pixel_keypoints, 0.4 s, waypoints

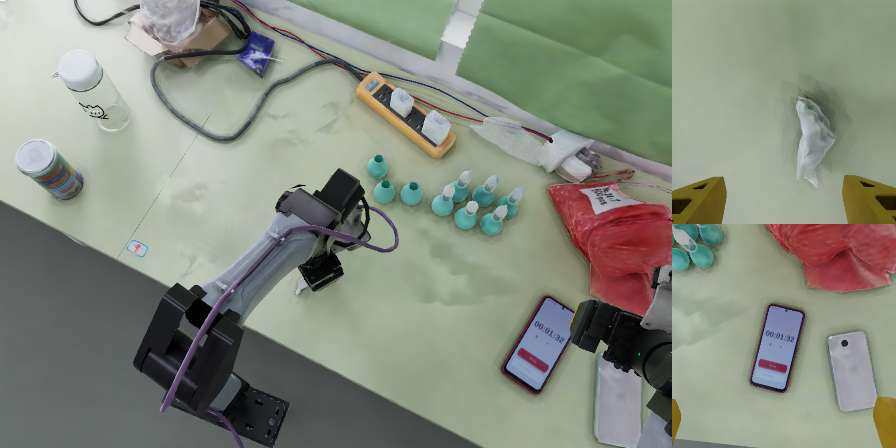R 378 139 753, 14 -11 98, 94 34 -9, 93. L -40 65 1010, -3 29 96, 51 83 -24, 55. Camera 1049, 0 -33 -94

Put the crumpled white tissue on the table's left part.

R827707500 L476554548489603542470555542
